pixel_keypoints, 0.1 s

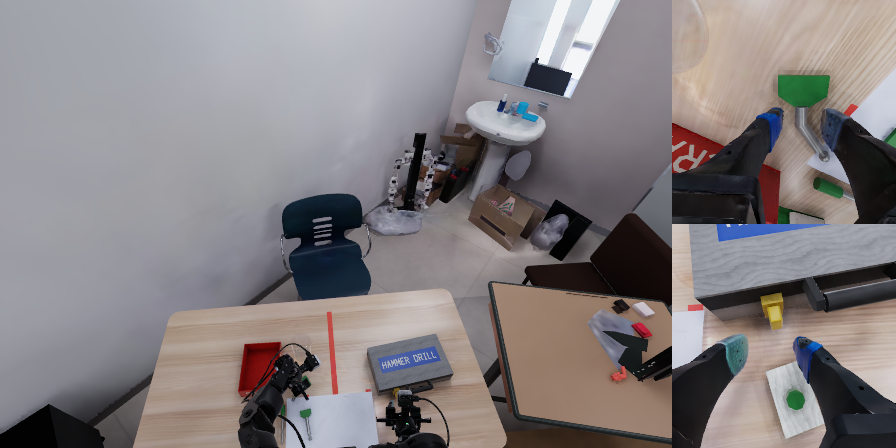R 209 593 1104, 1 -9 100, 100 0 -1, 37. L -126 572 1187, 16 63 76, 57 58 -59, 32. Camera 1256, -1 -70 -71

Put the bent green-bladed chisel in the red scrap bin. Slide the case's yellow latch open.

R570804500556766500570766500 L456726504468747506462733501
